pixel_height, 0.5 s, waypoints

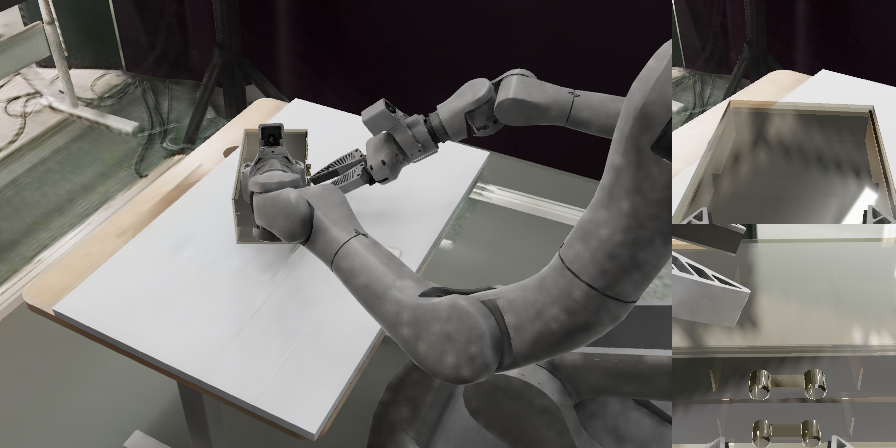R -25 762 1023, -85 53 -1, -1 0 100, 47. L -107 694 989, -11 45 89, 99 0 12, 73. Camera 811, 1 64 77, 100 -1 0

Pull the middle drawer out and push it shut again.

R317184054500500500501 L272172109498499500499
